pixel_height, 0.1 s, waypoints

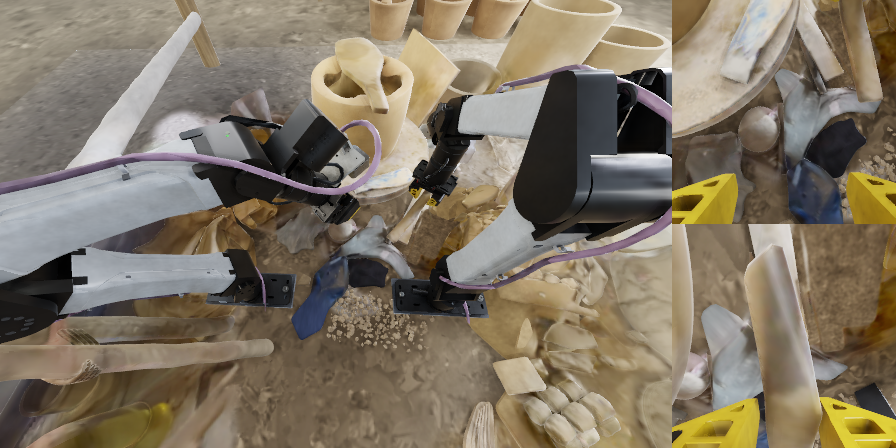R 222 502 339, -2 100 -5, 78 -1 -62, 29. L -5 378 261, 45 81 37, 63 0 -77, 56. Camera 737, -3 89 46, 100 3 0

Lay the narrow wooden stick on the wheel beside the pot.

R419193272499517501494 L363205335503512494499
